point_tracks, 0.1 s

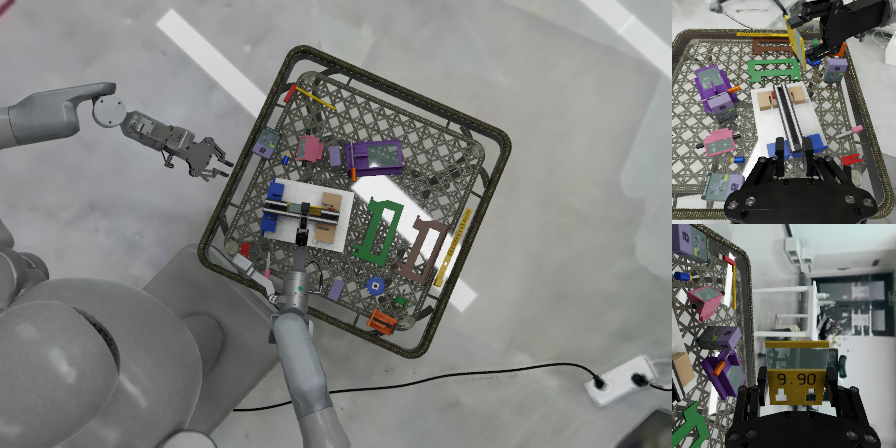R -69 -22 1268, 9 -95 30, 10 -29 -95, 54. L -241 -121 1258, 81 39 43, -39 92 -9, 17. Camera 1491, 0 -10 -99
0: (298.1, 267.7, 1.232)
1: (303.4, 219.0, 1.303)
2: (305.1, 208.7, 1.233)
10: (172.5, 143.2, 1.206)
11: (221.0, 176.0, 1.256)
12: (228.0, 160.3, 1.260)

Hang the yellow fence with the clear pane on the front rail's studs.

0: (295.6, 265.0, 1.230)
1: (303.7, 212.9, 1.277)
2: (305.4, 209.1, 1.245)
10: (182.9, 141.3, 1.189)
11: (231.5, 175.0, 1.237)
12: (238.6, 159.7, 1.241)
